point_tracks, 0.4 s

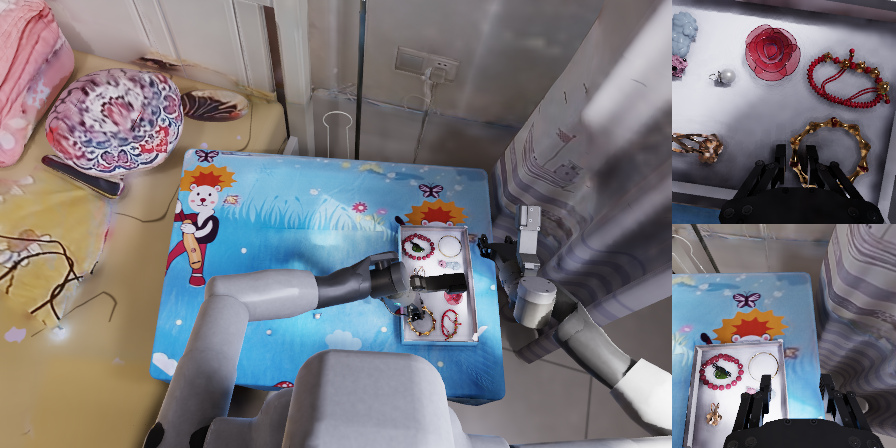R 350 35 1124, 4 -40 92, 100 6 -2, 46. L 206 205 1261, 39 35 85, 10 90 -42, 18. Camera 1410, 1 -42 -91
0: (511.1, 265.8, 1.014)
1: (481.1, 239.0, 1.125)
2: (511.2, 240.9, 1.124)
10: (406.7, 296.3, 1.159)
11: (421.6, 315.2, 1.253)
12: (418.9, 300.0, 1.269)

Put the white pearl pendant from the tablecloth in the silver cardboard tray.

0: (511.1, 265.8, 1.014)
1: (480.9, 239.0, 1.125)
2: (511.4, 240.9, 1.124)
10: (403.3, 290.2, 1.107)
11: (419.5, 312.2, 1.200)
12: (415.4, 291.8, 1.221)
